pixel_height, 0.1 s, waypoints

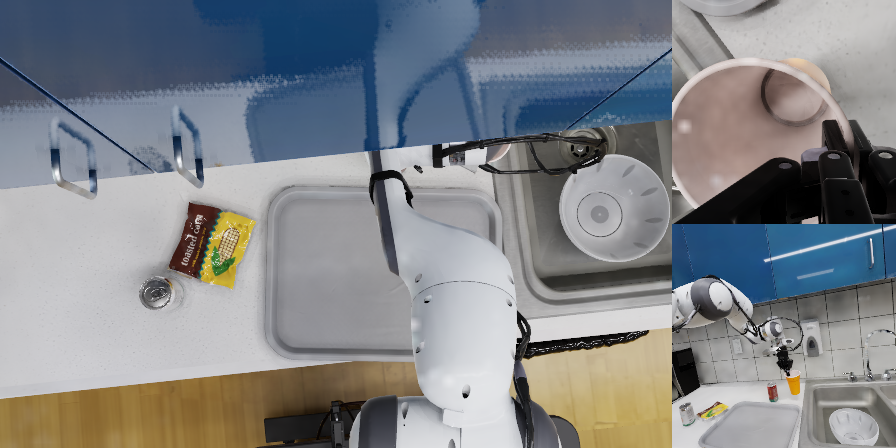R 198 1221 287, 15 99 -8, -86 17 47, 7. Camera 1372, 0 99 10, 100 0 0

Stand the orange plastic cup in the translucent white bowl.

R526148152501501503493
